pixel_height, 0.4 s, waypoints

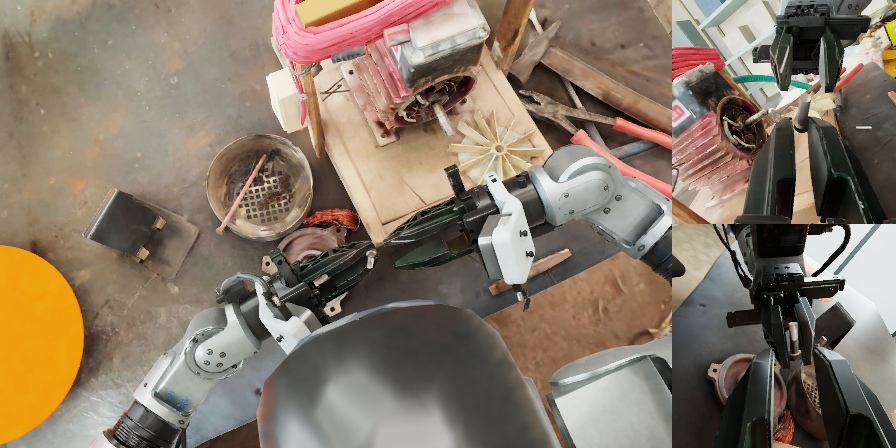R 60 517 73, -92 19 -34, -39 -50 77, 20. L 30 534 71, 87 -11 48, 46 55 -70, 8. Camera 670, 0 98 19, 100 0 0

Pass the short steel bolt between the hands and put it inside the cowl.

R413232156491525501501 L355255133485499510492
